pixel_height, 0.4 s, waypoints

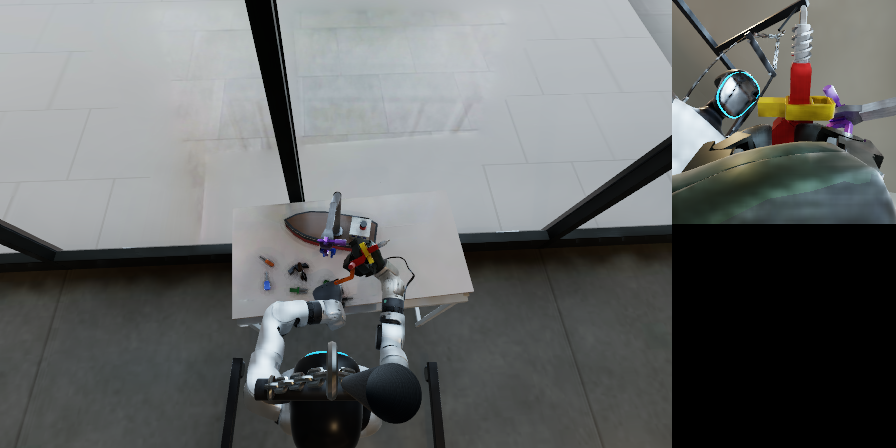R 67 832 281, -26 -84 -48, -47 -32 82, 16, tips -28 74 130, -23 91 128, -57 44 58. L 28 1080 239, 46 89 6, -16 1 99, 22, tips 23 62 121, 22 87 125, 50 34 46. Camera 1100, 1 91 42, 100 -1 0

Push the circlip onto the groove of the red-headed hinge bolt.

R359261268500500500484t500500500 L341299012499500500488t499502499i500499500
